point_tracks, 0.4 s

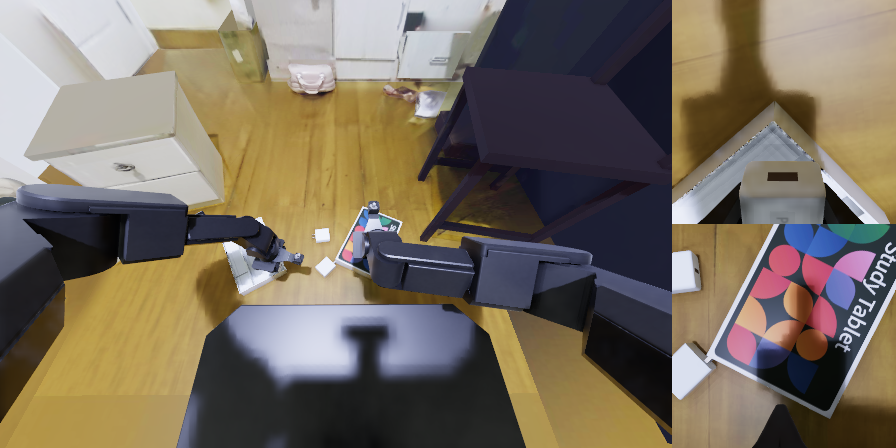R 91 57 606, -1 8 100, 100 0 1, 0. L -194 131 695, 2 52 85, -20 84 -51, 34. Base. Camera 761, 0 -50 -86
0: (376.7, 244.9, 0.487)
1: (364.7, 244.2, 0.606)
2: (371.7, 244.2, 0.606)
10: (265.2, 248.7, 0.592)
11: (273.5, 272.2, 0.681)
12: (279.2, 256.8, 0.708)
base: (0.000, 0.000, 0.000)

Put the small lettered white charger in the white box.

0: (376.6, 244.8, 0.487)
1: (364.6, 244.2, 0.606)
2: (371.7, 244.2, 0.606)
10: (254.3, 243.2, 0.598)
11: (262.6, 264.7, 0.691)
12: (270.5, 253.7, 0.711)
